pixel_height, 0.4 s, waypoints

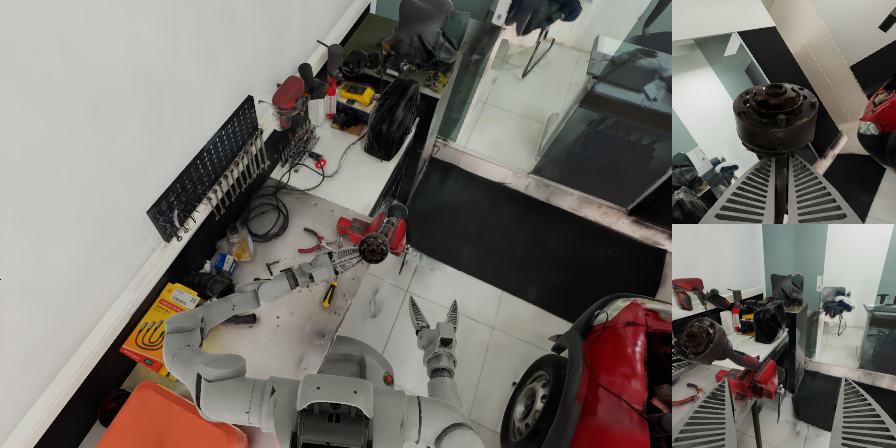R 314 1173 422, 10 35 93, 99 -1 -10, 119. L 115 1248 618, 91 -1 41, 35 53 -77, 11. Camera 1562, 2 86 50, 100 -2 0

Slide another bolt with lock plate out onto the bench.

R433301389500500500499 L363252305499497497489
